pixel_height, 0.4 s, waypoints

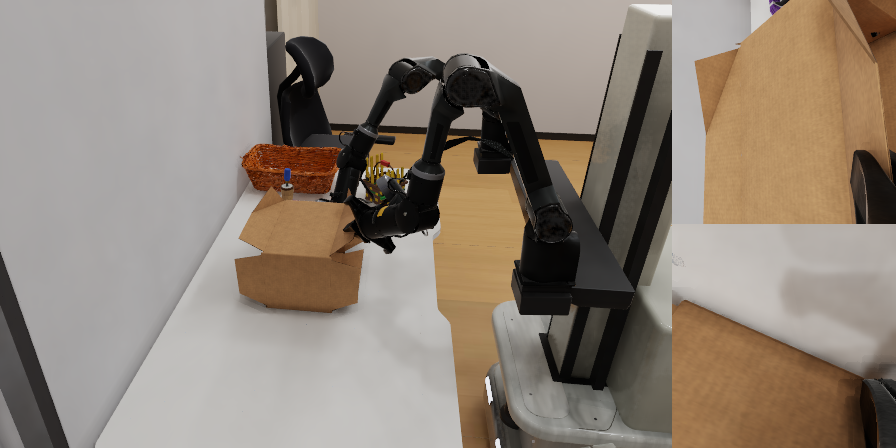R -7 739 1206, -22 78 -59, 93 34 11, 0. L 31 586 1021, -54 50 67, 61 78 -9, 3. Camera 758, 0 49 87, 100 0 0

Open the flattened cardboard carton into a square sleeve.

R335245019499498499500 L355230165499500497497
